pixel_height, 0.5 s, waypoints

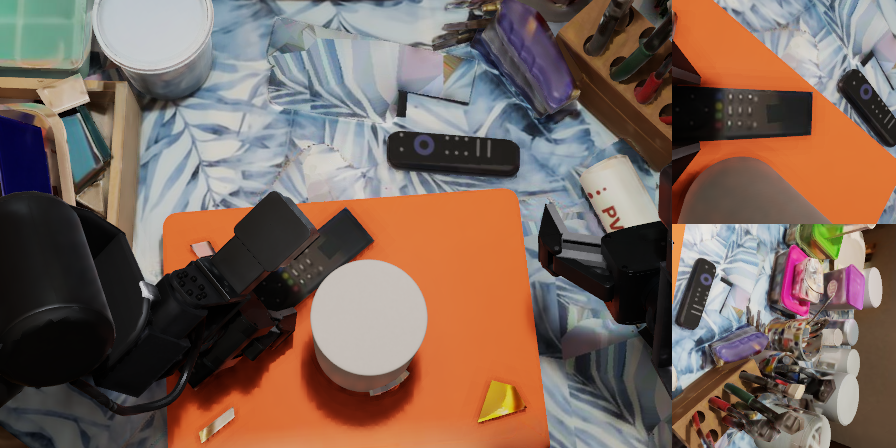R 222 776 227, -15 60 78, 98 -2 20, 107. L -67 913 164, 33 91 27, 64 -1 -76, 44. Camera 998, 0 97 25, 100 0 0

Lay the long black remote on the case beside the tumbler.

L262300077501500501515
